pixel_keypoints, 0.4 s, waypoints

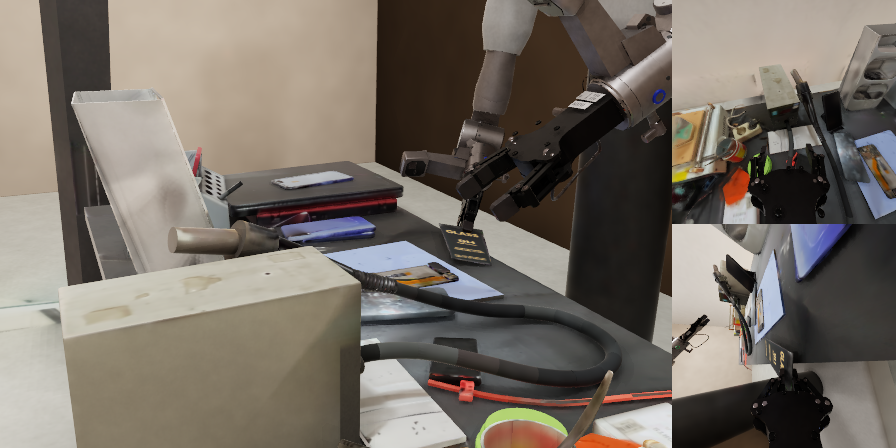R 224 13 1210, -23 68 -70, -8 70 71, 13. L 139 -26 649, -80 60 0, -21 -27 94, 70. Camera 384, 0 -95 -30

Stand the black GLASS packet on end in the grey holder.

R638422490632481492631494485
